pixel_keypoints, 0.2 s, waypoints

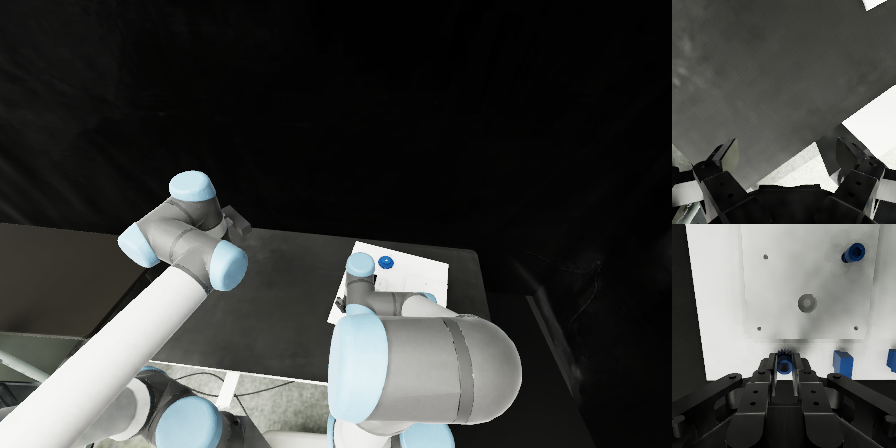R 59 310 998, -3 71 71, 95 23 -20, 13. L -291 122 794, -3 68 73, 71 53 -47, 85. Camera 964, 3 -70 -71

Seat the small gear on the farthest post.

R520604486515632486520634488 L379525500
